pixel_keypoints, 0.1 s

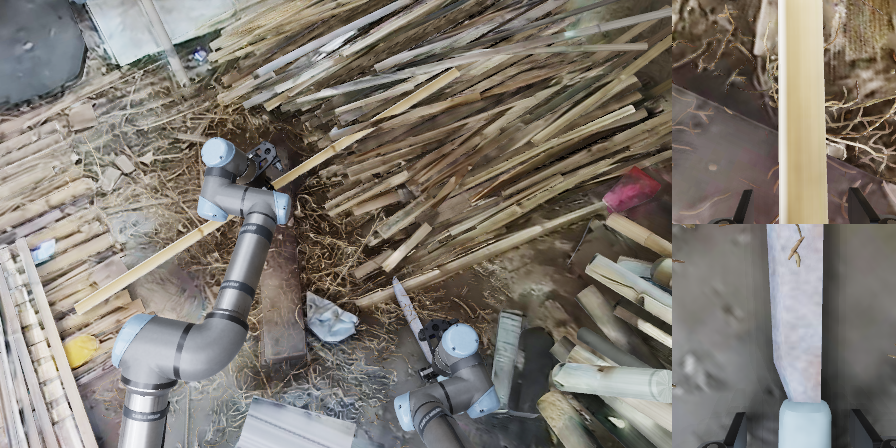R 274 397 1572, 0 46 89, 93 -33 17, 67. L -180 -101 1701, 35 23 91, 53 75 -39, 62. Camera 1591, 0 -46 -89

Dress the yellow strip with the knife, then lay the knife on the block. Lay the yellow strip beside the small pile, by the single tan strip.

R610705500595728502610717498 L417428500441455505434440495
